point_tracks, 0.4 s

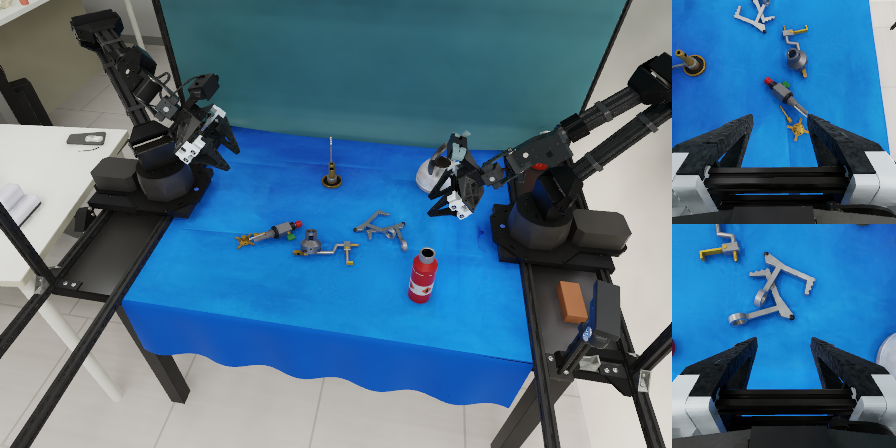R 228 -49 1041, -72 40 57, 19 -68 71, 56. L -229 -146 955, 71 59 40, -19 70 -69, 55. Camera 792, -1 -71 -70
0: (478.3, 180.3, 0.972)
1: (431.9, 213.9, 1.014)
2: (432.9, 193.1, 1.067)
10: (183.6, 119.0, 0.907)
11: (223.8, 167.3, 0.929)
12: (236.3, 146.9, 0.981)

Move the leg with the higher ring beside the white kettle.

0: (477.6, 184.4, 0.974)
1: (432.9, 219.2, 1.020)
2: (433.7, 197.7, 1.072)
10: (183.6, 118.3, 0.905)
11: (224.0, 166.6, 0.926)
12: (236.5, 146.1, 0.978)
